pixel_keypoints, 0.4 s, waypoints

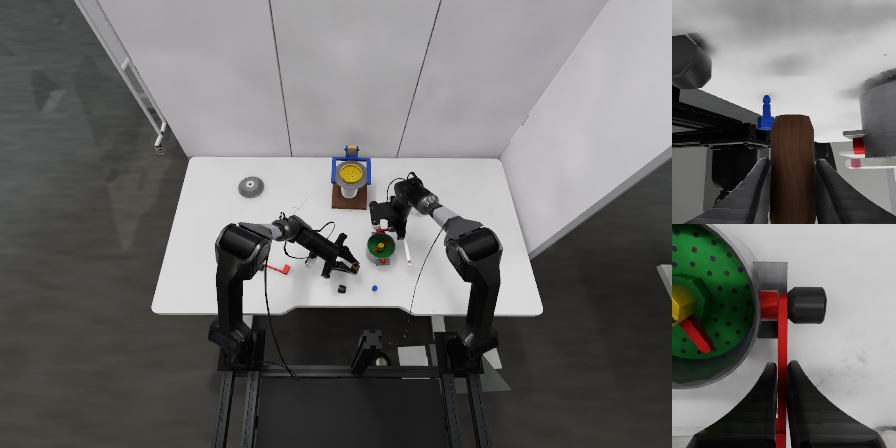R 179 12 1101, -7 48 87, -8 -87 48, 5. L 50 129 1028, 78 53 33, 38 -82 42, 24. Camera 1043, 1 -47 -88

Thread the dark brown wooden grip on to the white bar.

R564476500556509502555503498 L509542372530576408521588421
